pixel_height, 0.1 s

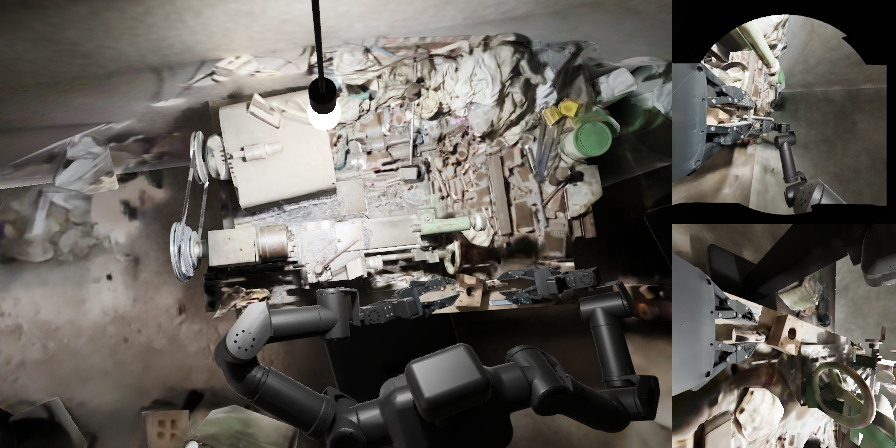R 519 1462 -71, -77 63 -13, -17 0 99, 37. L 309 1237 -74, 94 23 25, 27 -2 -96, 31. Camera 1490, 0 100 8, 100 0 0

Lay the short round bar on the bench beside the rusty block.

R505282061494490498496 L453289252500500500469
